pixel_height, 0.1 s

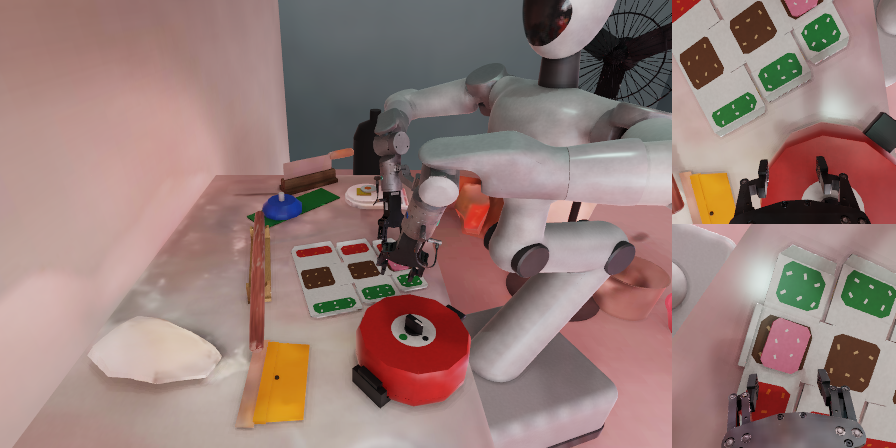R 153 586 911, 6 93 -36, -79 -18 -58, 61. L 120 484 639, -14 94 32, 96 20 -17, 49. Camera 646, 0 51 86, 100 1 0

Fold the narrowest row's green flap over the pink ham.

R392236065499482508501 L402270149498516507499
